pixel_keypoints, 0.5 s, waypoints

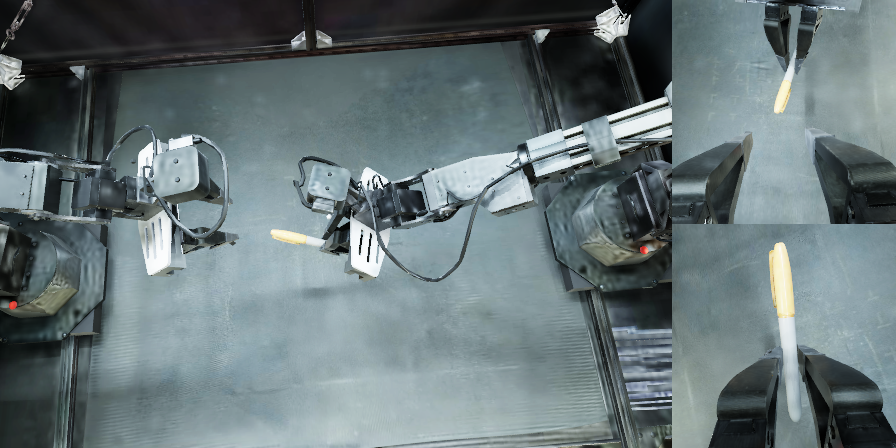R -15 28 761, -64 29 71, 15 -86 49, 10. L -140 -6 658, 69 12 72, 18 93 -32, 42. Camera 863, -1 -33 -94

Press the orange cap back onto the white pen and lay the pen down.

R533518520490553542497537535 L273472472371532475367457478
